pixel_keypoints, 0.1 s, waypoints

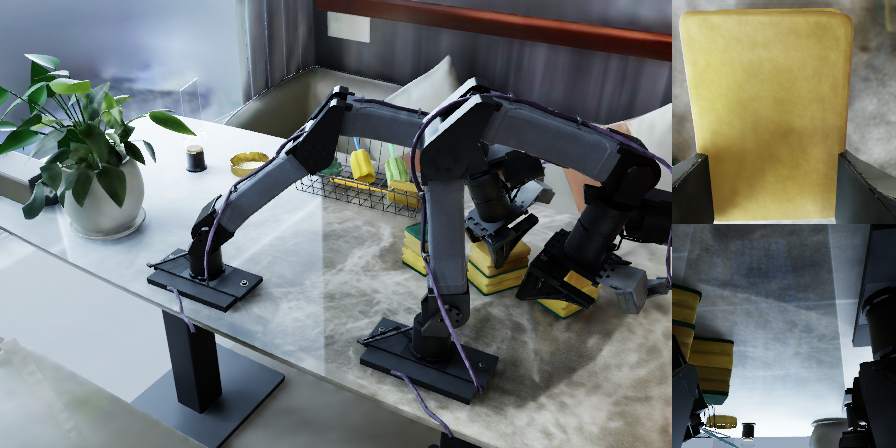R 319 91 1044, -19 75 63, -60 42 -68, 87. L 291 57 1232, 41 66 63, 41 48 -77, 54. Camera 757, 0 -85 -52

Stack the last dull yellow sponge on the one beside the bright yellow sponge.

R731501502713562503686612499 L637481500672568489638524510
